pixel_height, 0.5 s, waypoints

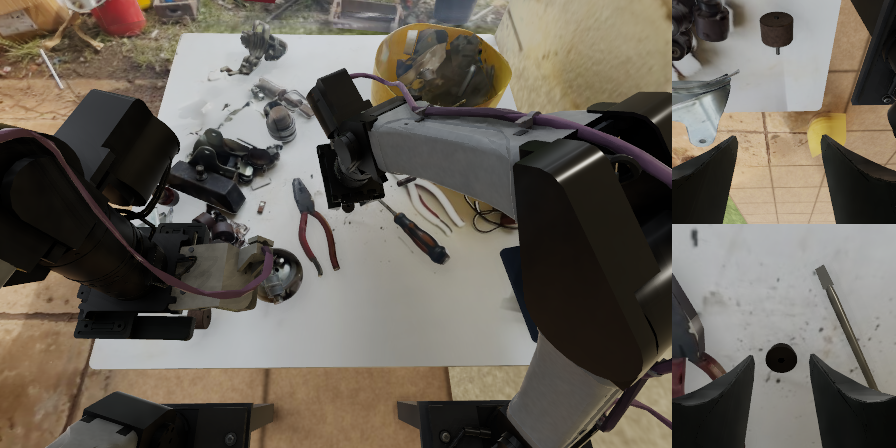R 22 534 303, -11 92 36, 98 3 21, 41. L -219 394 99, -1 100 -1, 0 -1 -100, 63. Camera 559, 0 90 43, 100 0 0

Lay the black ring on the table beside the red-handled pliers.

R368178124500500501501 L145295165500500500499
